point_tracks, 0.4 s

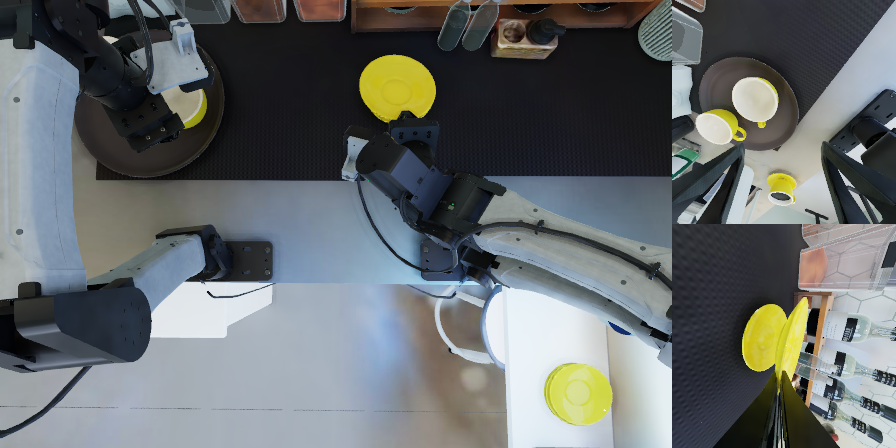R 111 -166 631, 0 -77 63, -5 -63 -77, 4. L -249 -159 549, -3 0 100, 49 87 2, 80. Camera 997, -3 -10 -99
0: (415.2, 171.2, 0.555)
1: (405.0, 125.5, 0.641)
2: (406.3, 112.7, 0.622)
10: (108.8, 76.8, 0.429)
11: (173.8, 140.6, 0.550)
12: (137.6, 77.2, 0.549)

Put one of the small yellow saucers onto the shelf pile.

0: (416.1, 167.3, 0.536)
1: (407.5, 119.6, 0.620)
2: (408.8, 108.6, 0.604)
10: (108.7, 76.9, 0.429)
11: (173.9, 140.6, 0.550)
12: (137.8, 77.2, 0.549)
